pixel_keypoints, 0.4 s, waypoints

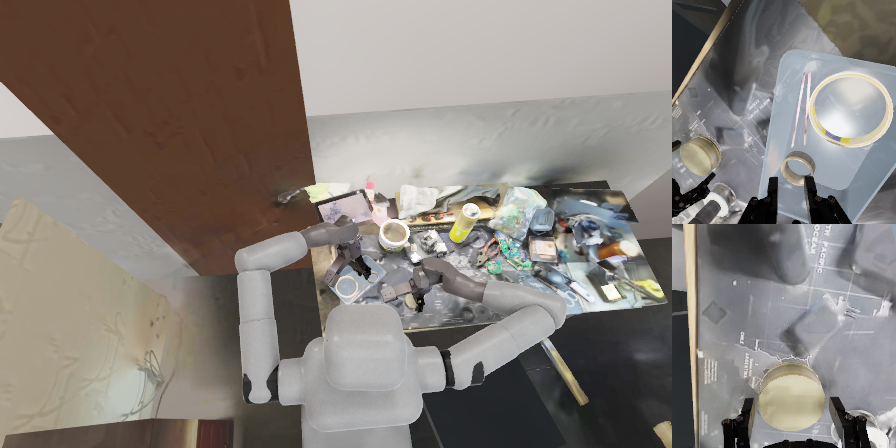R 292 279 1331, 2 49 87, -21 -85 48, 70. L 101 188 1319, 30 64 71, -73 -33 61, 24. Camera 1344, -2 -48 -87

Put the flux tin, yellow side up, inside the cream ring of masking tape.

R583597505582630504574596504 L519548500524573497531579503
